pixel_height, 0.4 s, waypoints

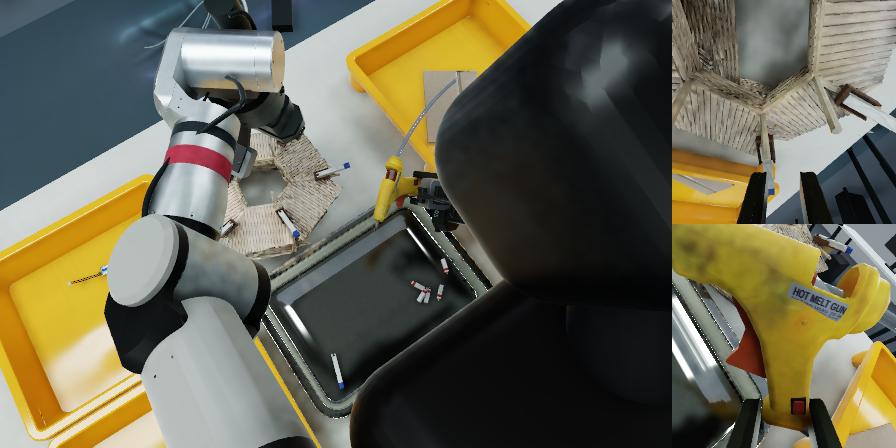R 135 805 352, -75 54 38, 12 -46 88, 29. L -96 731 429, 11 96 24, -89 -2 45, 19. Camera 891, 0 94 34, 100 0 0

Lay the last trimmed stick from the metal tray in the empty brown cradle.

R418188085500500500471 L297124176505552517501
